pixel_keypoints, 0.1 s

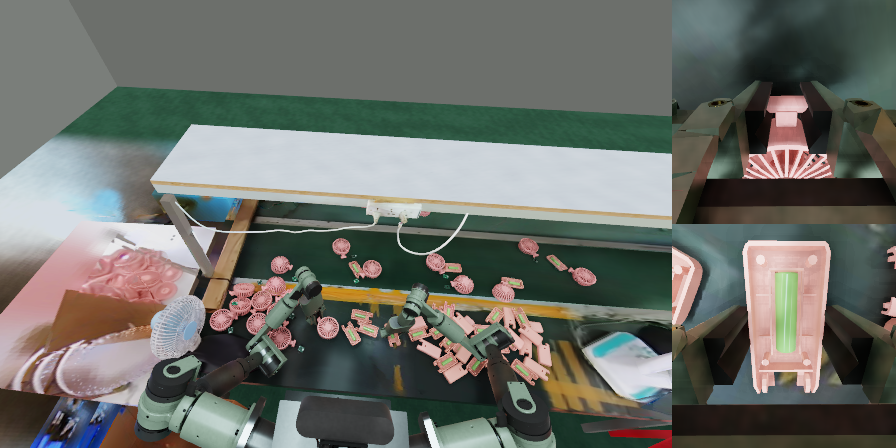R 244 476 1222, -3 56 83, 99 -12 12, 45. L -81 422 1245, 12 73 67, 66 -57 50, 19. Camera 1251, 2 -64 -77

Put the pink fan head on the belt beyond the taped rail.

R563650478551662481562660480 L477615484483635481480640489
